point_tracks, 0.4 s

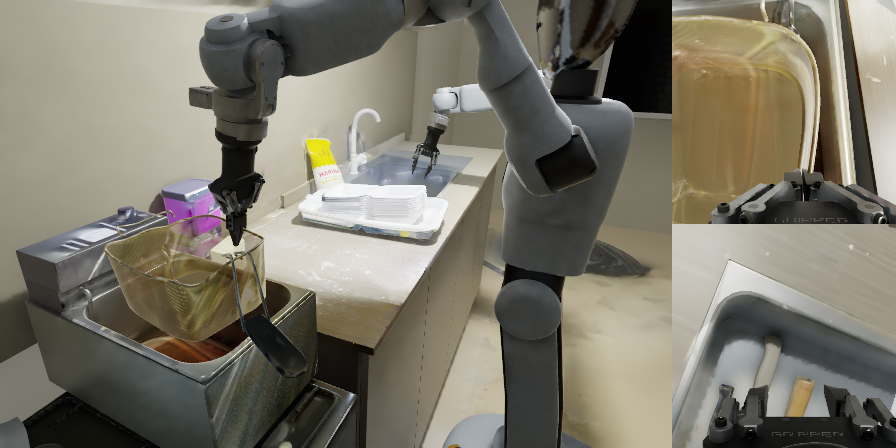R 325 -192 1742, -30 92 27, -95 -31 -1, 47. L -168 28 742, -13 88 46, 56 -31 77, 3. Camera 685, 0 -93 -37
0: (429.7, 145.7, 1.710)
1: (427.0, 177.7, 1.743)
2: (410.7, 172.5, 1.742)
10: (237.9, 174.0, 0.688)
11: (240.4, 238.6, 0.751)
12: (230.5, 243.1, 0.734)

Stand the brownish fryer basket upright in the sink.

0: (428.8, 133.6, 1.630)
1: (424.3, 167.0, 1.672)
2: (408.2, 161.5, 1.657)
10: (233.0, 139.1, 0.667)
11: (233.9, 208.9, 0.728)
12: (224.7, 212.2, 0.713)
